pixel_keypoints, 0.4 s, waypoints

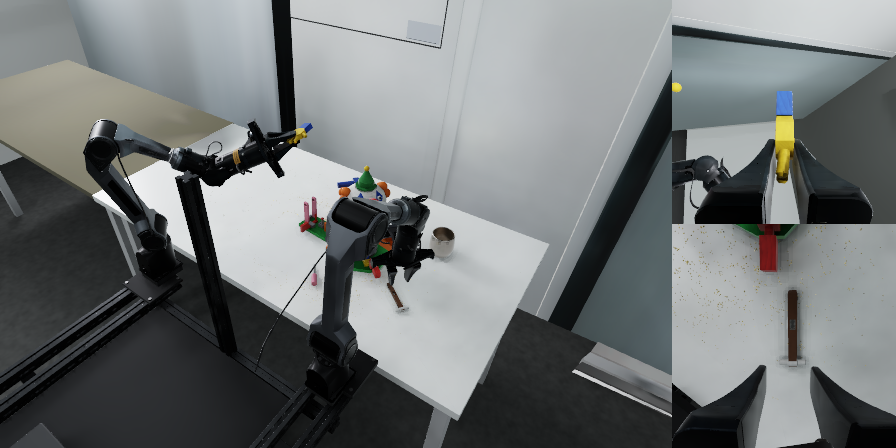R 165 140 1175, -4 77 64, 97 -12 20, 36. L -106 -211 1108, 92 -35 -15, -37 -74 -56, 13. Camera 948, 1 -77 -63

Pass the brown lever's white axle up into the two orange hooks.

R567567541555617537571611537 L414399500455367503459378496
